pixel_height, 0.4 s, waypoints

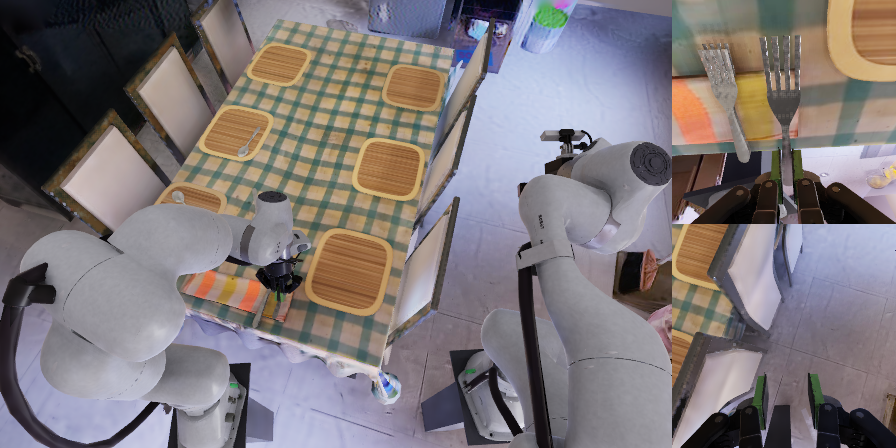R 455 745 530, -2 88 48, 100 0 5, 39. L -172 1053 390, -4 93 -36, 97 -5 -25, 11. Camera 1134, -1 86 51, 100 1 0

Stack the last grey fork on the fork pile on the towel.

R532193389500500500501 L272298079504506506489
